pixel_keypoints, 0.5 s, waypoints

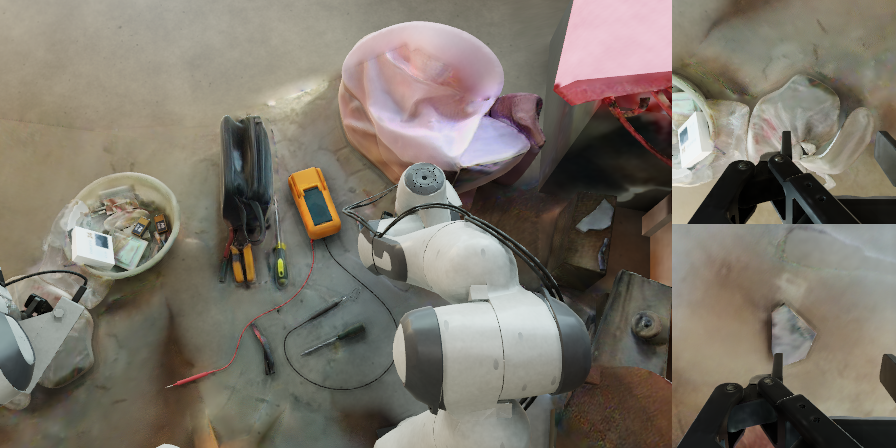R 167 37 1321, 4 34 94, -94 -31 15, 71. L -504 206 972, -9 35 93, -42 83 -36, 63. Camera 1315, 0 -40 -92

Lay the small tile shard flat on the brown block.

R587505497602540497562517499 L171663500188714501216651499
